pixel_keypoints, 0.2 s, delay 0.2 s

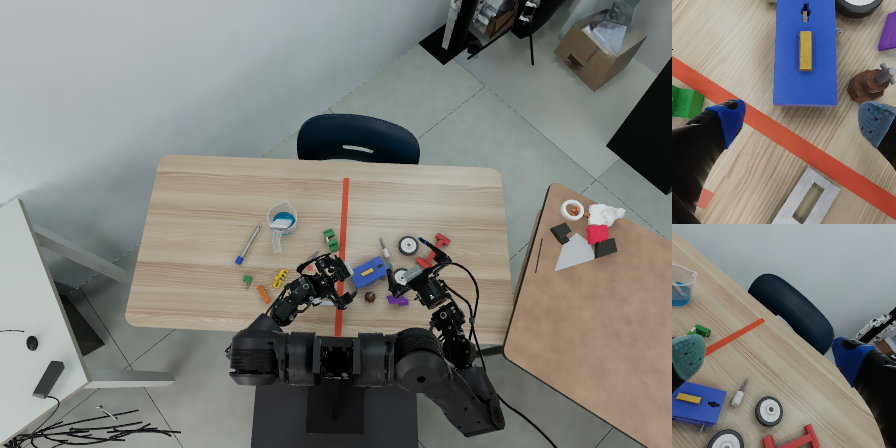R 176 73 1079, -45 -77 45, 78 -59 -23, 92. L 34 163 1276, 64 -9 76, 47 83 -29, 83. Camera 1324, -1 -35 -94

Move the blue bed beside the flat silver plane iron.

L489592503523602504507562503
